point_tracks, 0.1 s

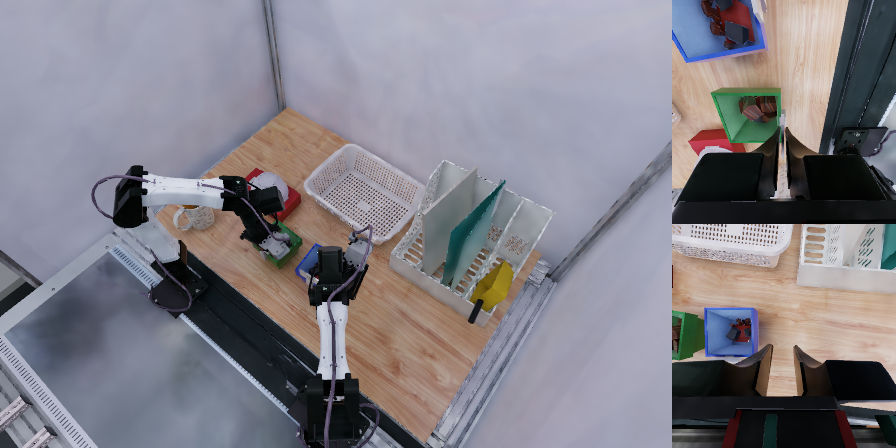R 42 152 1189, 39 -16 91, 85 45 -29, 31. L -212 70 1282, 25 70 67, -66 63 -41, 4. Camera 1235, 0 -55 -84
0: (333.8, 293.4, 1.080)
1: (343.4, 275.5, 1.196)
2: (359.5, 284.6, 1.182)
10: (247.6, 218.8, 1.202)
11: (260.5, 250.4, 1.277)
12: (266.4, 245.2, 1.287)

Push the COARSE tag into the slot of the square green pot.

0: (333.8, 293.4, 1.080)
1: (343.5, 275.5, 1.196)
2: (359.2, 284.4, 1.182)
10: (248.6, 220.6, 1.209)
11: (261.9, 251.5, 1.286)
12: (266.8, 247.0, 1.294)
